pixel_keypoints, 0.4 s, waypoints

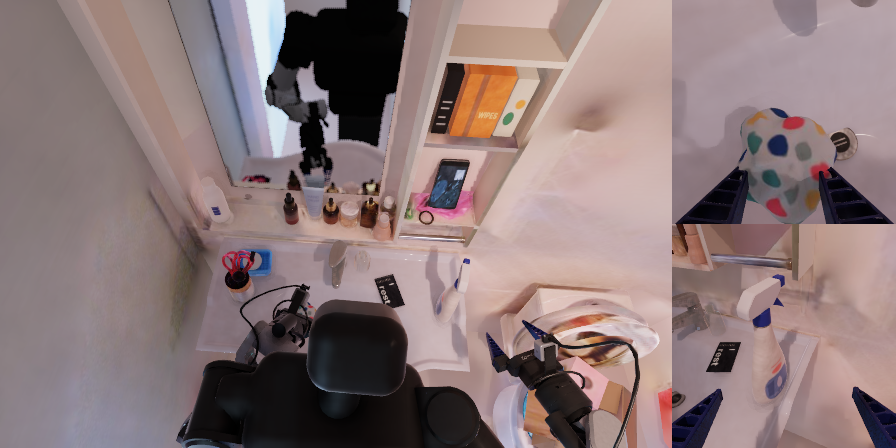R 431 266 1023, -31 -62 72, 95 -26 19, 103. L -99 286 1265, 23 -7 97, 93 33 -19, 51. Camera 1238, 1 -53 -85

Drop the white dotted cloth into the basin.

L456655500484646497453627503
